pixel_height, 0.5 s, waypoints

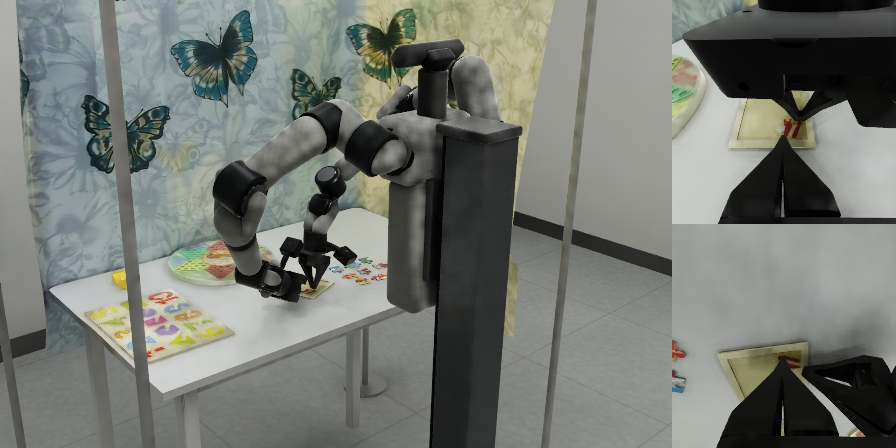R -55 795 1758, -5 99 -9, -56 -10 -82, 0. L -91 802 1737, 41 53 74, 87 3 -50, 0. Camera 818, 0 34 94, 100 0 0

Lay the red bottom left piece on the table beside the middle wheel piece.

R311288012500491501500 L299299000494500501500
